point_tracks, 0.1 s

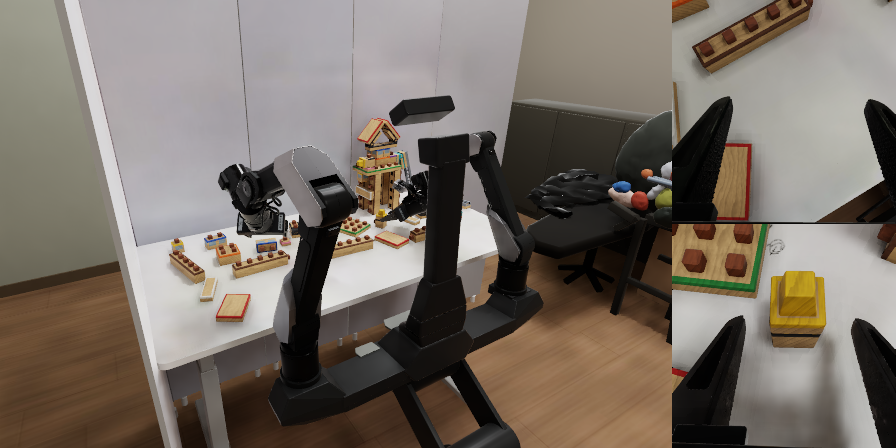R 181 -28 1443, -74 28 61, 51 -36 78, 62. L -170 25 1014, 1 35 94, 100 -1 -1, 83. Camera 613, 0 -91 -41
0: (417.5, 205.5, 1.370)
1: (382.8, 220.1, 1.411)
2: (392.5, 212.1, 1.475)
10: (257.3, 216.2, 0.902)
11: (287.5, 233.8, 1.014)
12: (245.7, 234.2, 1.015)

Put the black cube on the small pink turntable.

0: (417.5, 205.5, 1.370)
1: (382.8, 220.1, 1.411)
2: (392.6, 212.0, 1.476)
10: (259.7, 211.6, 0.902)
11: (290.0, 229.6, 1.013)
12: (248.0, 229.5, 1.015)
